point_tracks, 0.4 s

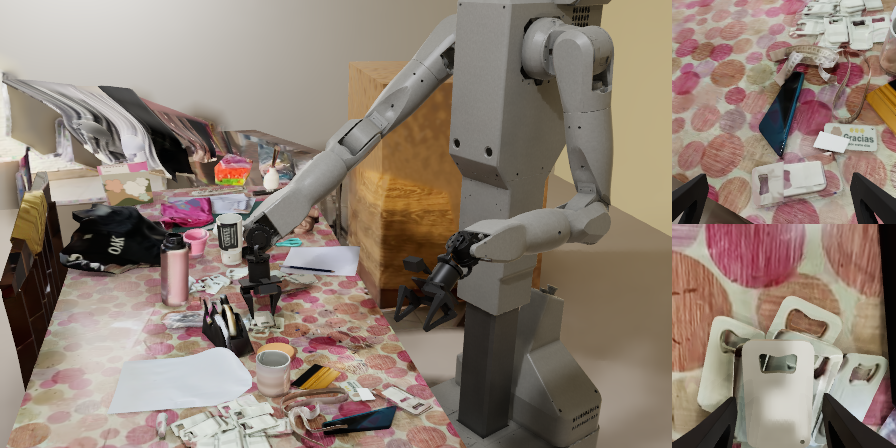R -194 235 1842, 6 98 19, -94 12 -31, 52. L 165 209 1503, -59 73 -33, -57 -10 81, 89. Base. Camera 889, 0 -94 -34
0: (258.9, 269.0, 1.819)
1: (275.8, 310.9, 1.853)
2: (249.1, 315.2, 1.831)
10: (443.0, 278.9, 1.542)
11: (396.4, 316.0, 1.547)
12: (430.1, 326.7, 1.458)
base: (0.000, 0.000, 0.000)

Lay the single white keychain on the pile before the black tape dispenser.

0: (259.2, 245.2, 1.802)
1: (276.6, 288.1, 1.835)
2: (249.3, 292.1, 1.812)
10: (443.0, 278.8, 1.542)
11: (396.4, 316.0, 1.547)
12: (430.1, 326.7, 1.458)
